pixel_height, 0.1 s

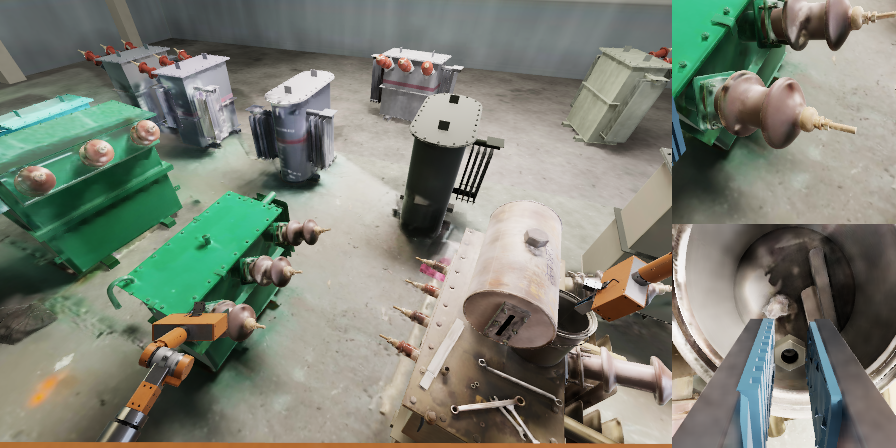R 681 714 432, -16 98 15, 69 0 73, 12. L -385 806 464, 0 69 73, 100 0 1, 88. Base. Camera 969, 0 68 73, 100 0 0

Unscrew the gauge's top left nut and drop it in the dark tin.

R581309242499500500493 L210313164500500500500 B500500500
